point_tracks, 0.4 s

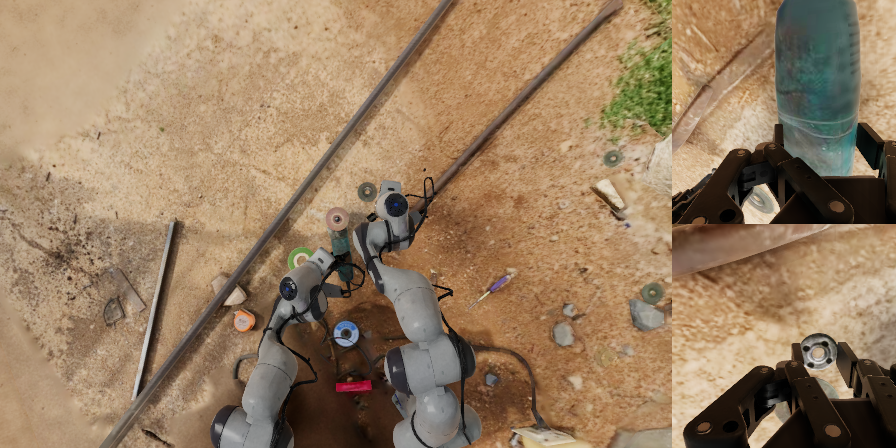R 167 -52 1505, -1 0 100, -80 60 0, 33. L 16 113 1504, 47 -24 85, -87 6 50, 64. Camera 1548, 0 -5 -100
0: (385.3, 208.6, 1.385)
1: (387.0, 205.5, 1.505)
2: (375.5, 214.1, 1.505)
10: (324.1, 265.1, 1.402)
11: (330.5, 254.8, 1.525)
12: (350.3, 254.3, 1.483)

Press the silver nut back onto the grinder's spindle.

0: (380.4, 217.6, 1.279)
1: (374.7, 212.5, 1.398)
2: (370.1, 216.0, 1.397)
10: (324.1, 265.1, 1.402)
11: (335.2, 254.7, 1.515)
12: (345.4, 254.5, 1.493)
